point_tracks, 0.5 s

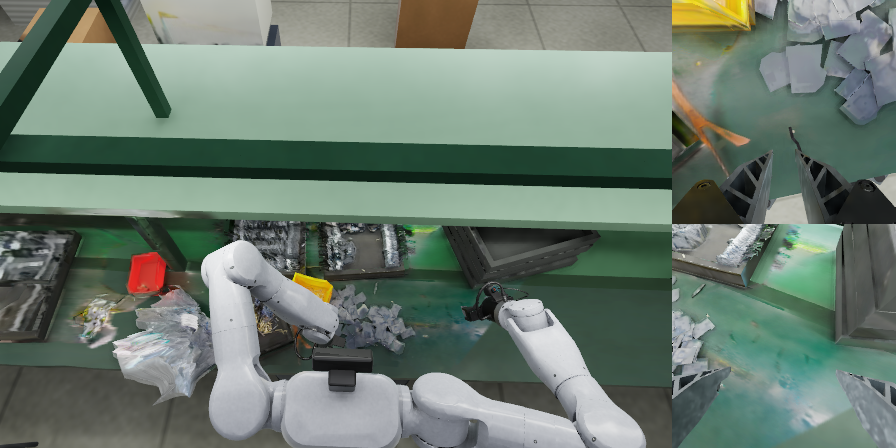R 425 242 1239, -19 0 98, 94 -29 19, 82. L -42 391 1308, -1 49 87, 96 26 -14, 18. Camera 1382, -1 -52 -86
0: (498.2, 311.4, 1.121)
1: (460.4, 308.7, 1.229)
2: (489.6, 297.7, 1.248)
10: (322.3, 335.9, 1.203)
11: (328.6, 346.8, 1.306)
12: (317.4, 343.3, 1.311)

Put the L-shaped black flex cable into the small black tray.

10: (324.1, 344.4, 1.202)
11: (330.9, 354.8, 1.304)
12: (319.1, 352.9, 1.307)
